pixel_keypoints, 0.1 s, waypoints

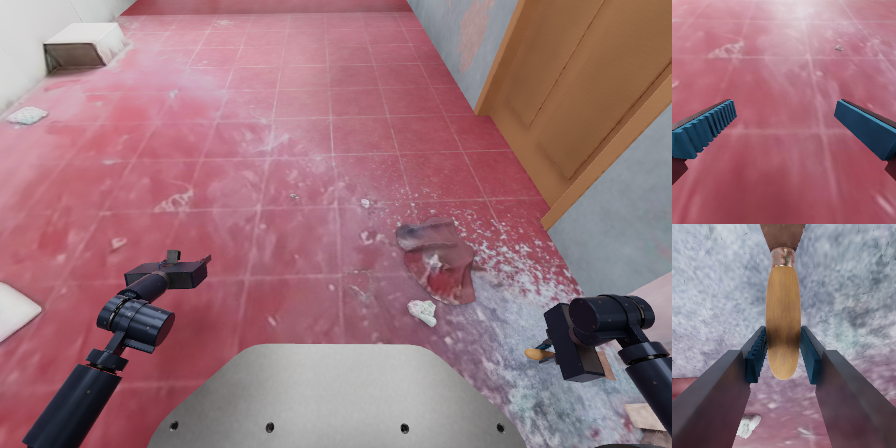R 561 356 789, 0 62 79, -14 78 -61, 28. L -418 102 840, -2 -21 98, 100 -3 1, 92. Base. Camera 918, 0 -61 -79

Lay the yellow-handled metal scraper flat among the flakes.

R737668529709683514710694537 L334576499376551499337553499 B500500500
